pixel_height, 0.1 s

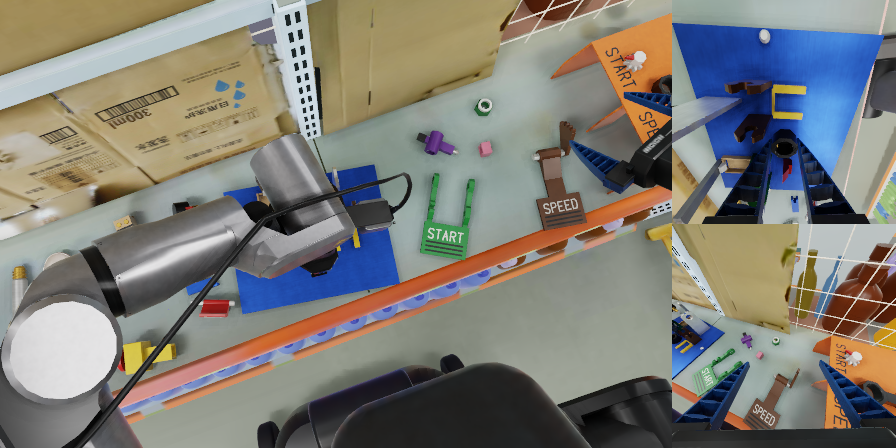R 362 679 267, -53 59 61, 75 0 66, 101. L -40 820 127, 0 100 1, 26 1 -96, 33. Camera 846, 0 98 19, 100 0 0

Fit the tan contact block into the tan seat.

L309246027499496501467
